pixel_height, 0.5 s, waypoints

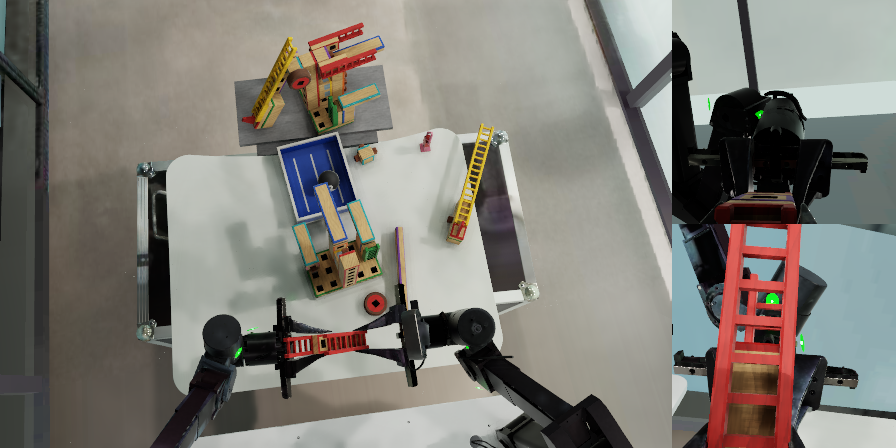R 43 926 73, -99 -5 -11, -11 -8 99, 31. L -15 971 72, 99 12 10, -9 -10 99, 31. Camera 1200, 0 96 29, 100 0 0

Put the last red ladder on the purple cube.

R356341265497499498484 L328344236503503498485
